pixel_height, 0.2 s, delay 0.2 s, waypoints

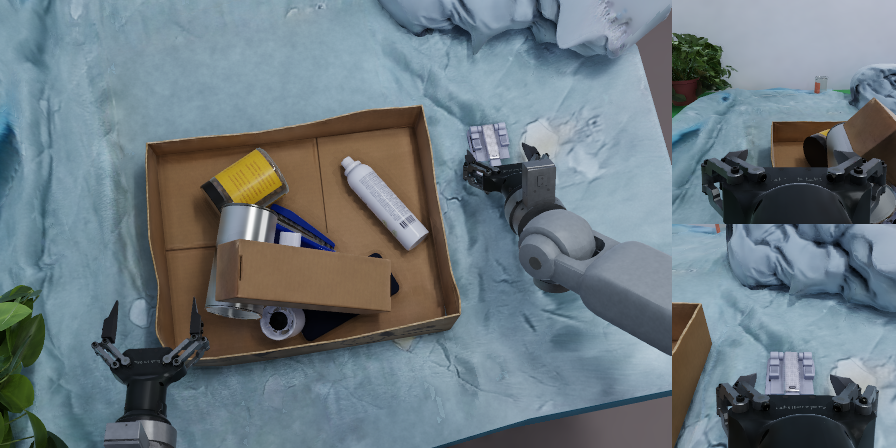R 257 1229 567, -10 62 78, 99 -1 13, 88. L -241 1086 279, -4 27 96, 100 -1 5, 102. Camera 1261, 0 94 33, 100 0 0

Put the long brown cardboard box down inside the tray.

R497158113501484499505
